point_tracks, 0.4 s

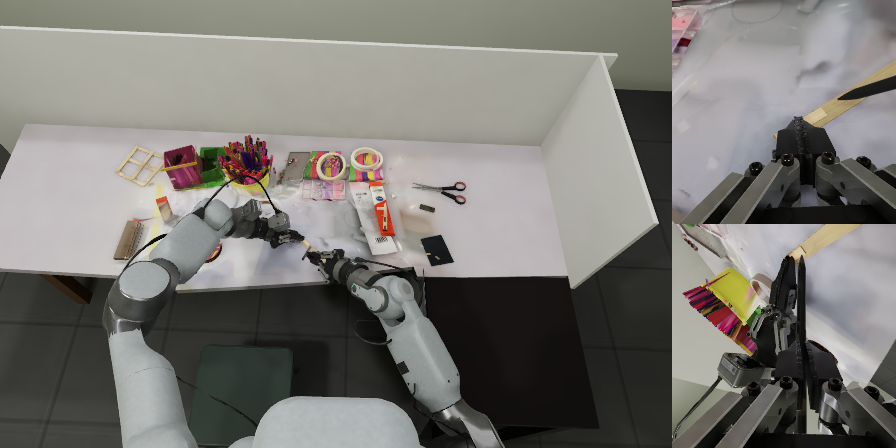R -73 80 1256, -68 -26 68, -21 96 16, 8. L -99 42 1367, 67 20 71, 23 86 -46, 0. Camera 1233, 2 -48 -88
0: (339.8, 268.9, 1.175)
1: (309.6, 249.1, 1.254)
2: (307.5, 259.0, 1.259)
10: (269.5, 230.6, 1.282)
11: (302.4, 241.5, 1.363)
12: (301.0, 235.4, 1.372)

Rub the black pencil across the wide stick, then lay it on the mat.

0: (338.8, 267.5, 1.180)
1: (308.7, 249.2, 1.260)
2: (307.2, 256.4, 1.263)
10: (269.3, 232.7, 1.285)
11: (301.9, 243.8, 1.366)
12: (300.5, 237.7, 1.375)
